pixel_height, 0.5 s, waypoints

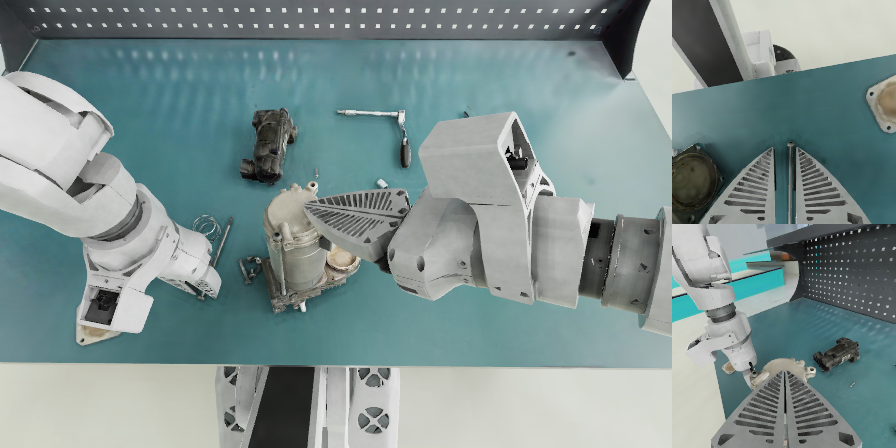R -23 318 172, -77 49 40, 53 16 83, 0. L -212 519 144, 0 100 -1, -98 1 18, 25. Camera 546, 0 90 45, 100 0 0

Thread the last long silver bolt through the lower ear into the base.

R316212229499500500500 L198296026500499499501
